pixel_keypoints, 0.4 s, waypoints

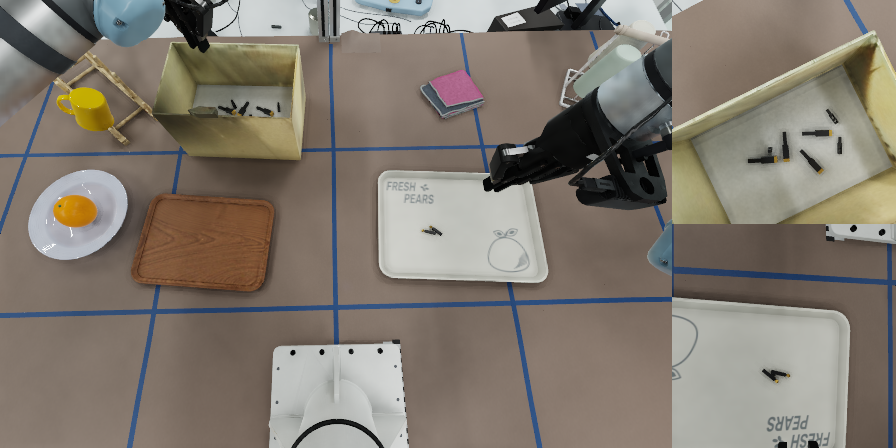R 261 -66 458, -26 30 92, -97 -6 -25, 17. L -250 -331 507, 0 30 95, 87 46 -15, 20. Camera 648, 0 -30 -95

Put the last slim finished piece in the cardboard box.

R733378500668442501648438499 L319123484370234487350221489
